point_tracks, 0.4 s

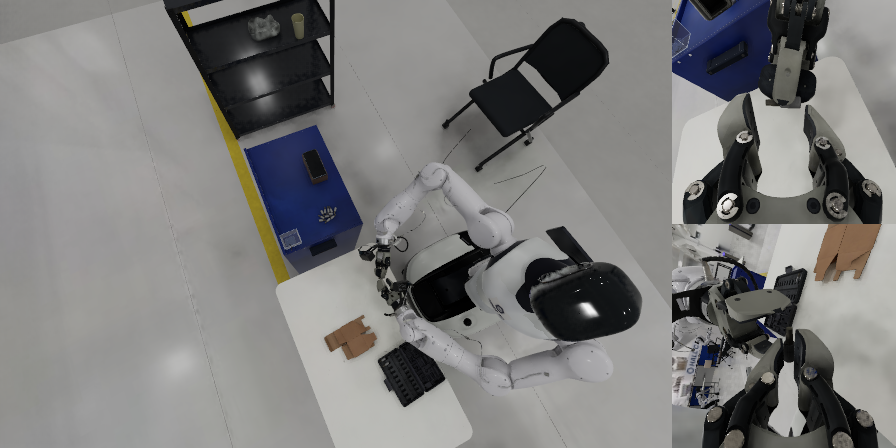R 210 238 1333, -8 100 -5, -48 0 88, 10. L 217 261 1320, -40 -70 59, 87 -9 48, 42. Camera 1531, 0 -30 -95
0: (383.7, 249.7, 1.339)
1: (383.8, 276.3, 1.320)
2: (379.7, 275.3, 1.346)
10: (397.7, 304.2, 1.248)
11: (389.1, 280.2, 1.335)
12: (378.3, 282.8, 1.305)

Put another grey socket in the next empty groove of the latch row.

0: (383.7, 249.7, 1.339)
1: (383.1, 276.2, 1.325)
2: (380.4, 275.5, 1.342)
10: (396.7, 302.3, 1.256)
11: (388.2, 278.5, 1.342)
12: (377.2, 281.2, 1.312)
